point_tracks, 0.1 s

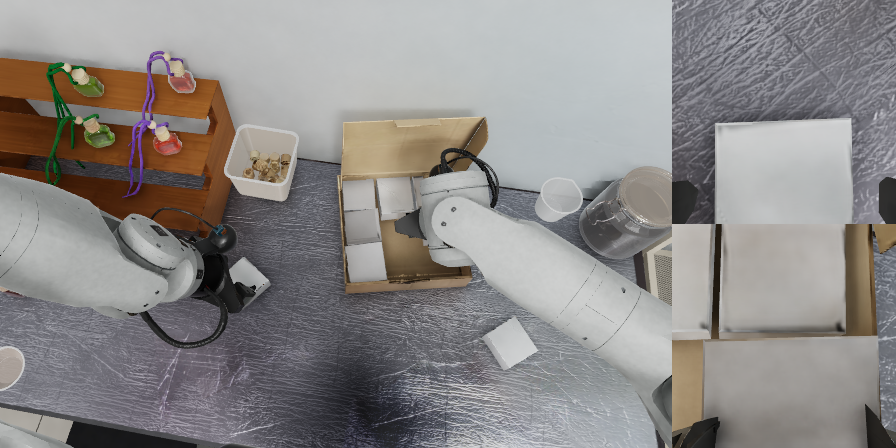R 175 -4 818, 13 2 99, 99 -11 -13, 55. L -162 82 787, 26 14 96, 71 65 -29, 75. Camera 815, 0 -41 -91
0: (446.3, 219.2, 0.699)
1: (417.1, 223.8, 0.822)
2: (461.7, 219.0, 0.813)
10: (197.2, 271.0, 0.673)
11: (255.6, 294.4, 0.774)
12: (218.0, 255.2, 0.801)

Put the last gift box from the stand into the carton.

0: (442.7, 222.9, 0.720)
1: (416.7, 226.8, 0.844)
2: (457.6, 222.2, 0.834)
10: (201.5, 272.8, 0.682)
11: (258.6, 296.0, 0.783)
12: (221.3, 257.2, 0.811)
